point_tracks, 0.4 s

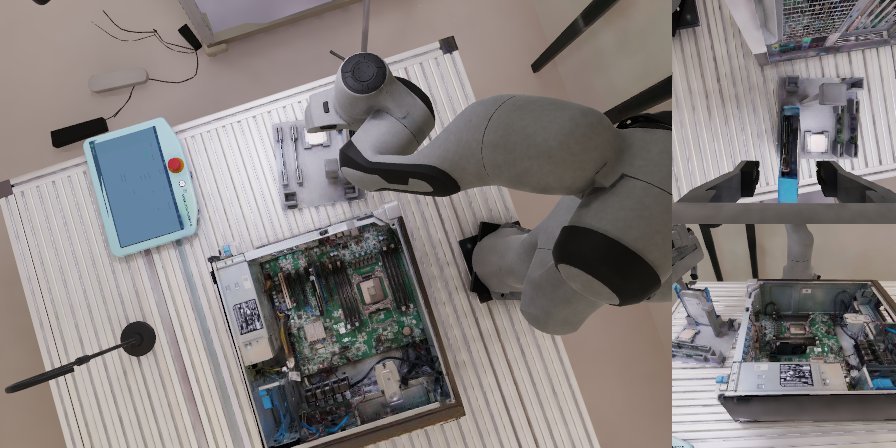R 38 -210 1002, -2 7 100, -99 15 -3, 49. Camera 1169, 0 -8 -100
0: (357.3, 106.4, 0.883)
1: (370.0, 121.8, 1.003)
2: (337.7, 126.4, 1.001)

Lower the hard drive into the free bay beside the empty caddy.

0: (352.8, 109.1, 0.908)
1: (366.5, 125.0, 1.028)
2: (334.4, 129.0, 1.027)
